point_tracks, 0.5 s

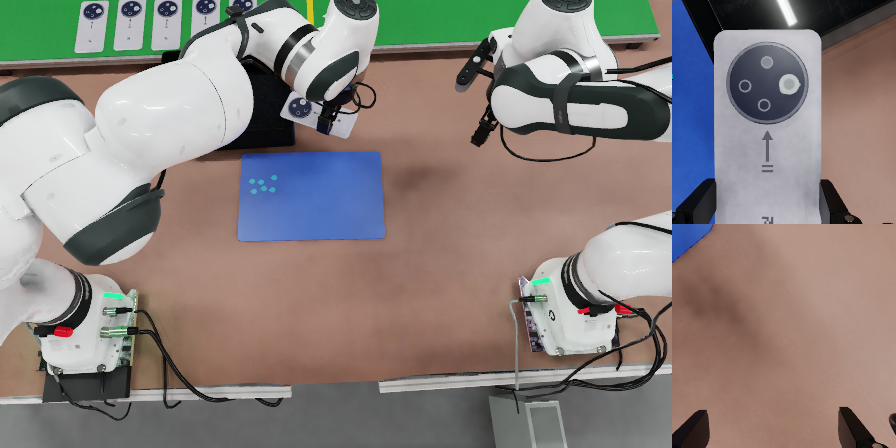R 319 -205 960, -1 31 95, 56 -79 26, 90. L -11 -241 1022, -12 27 96, 38 -88 29, 74. Camera 1029, 0 -31 -95
0: (506.2, 95.2, 0.846)
1: (473.4, 147.1, 0.946)
2: (497.6, 109.4, 0.974)
10: (337.5, 88.5, 0.907)
11: (338.9, 101.3, 1.036)
12: (323.3, 134.7, 1.009)

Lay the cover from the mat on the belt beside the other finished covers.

0: (506.1, 95.2, 0.846)
1: (473.3, 147.1, 0.946)
2: (497.5, 109.4, 0.974)
10: (322.7, 60.8, 0.922)
11: (328.5, 78.9, 1.048)
12: (307.6, 103.0, 1.028)
